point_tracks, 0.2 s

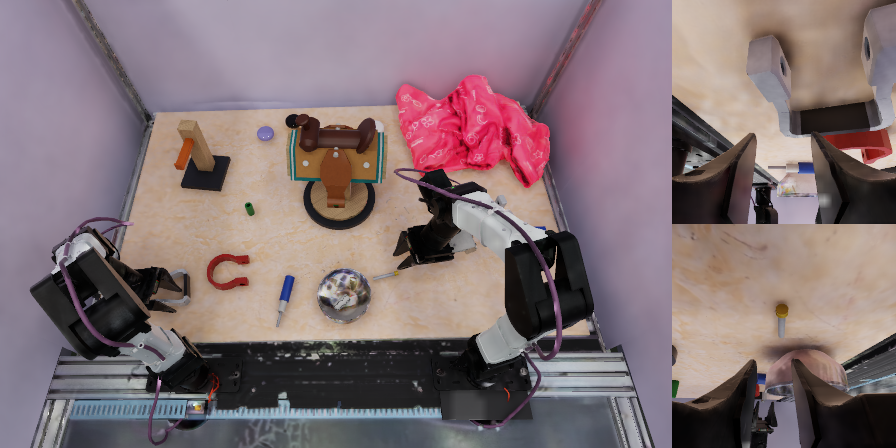R 152 81 963, -23 51 83, 23 86 -46, 30. L -376 173 961, 27 50 82, 9 -86 49, 42. Camera 951, -3 -49 -87
0: (423.5, 233.9, 0.864)
1: (399.2, 250.0, 0.975)
2: (405.9, 269.6, 0.952)
10: (136.6, 279.3, 0.862)
11: (174.9, 287.1, 0.977)
12: (167.2, 313.1, 0.946)

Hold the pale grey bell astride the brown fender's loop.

0: (423.1, 236.9, 0.866)
1: (399.2, 253.1, 0.977)
2: (405.5, 272.7, 0.953)
10: (141.4, 283.9, 0.880)
11: (177.5, 290.5, 0.996)
12: (170.6, 316.1, 0.965)
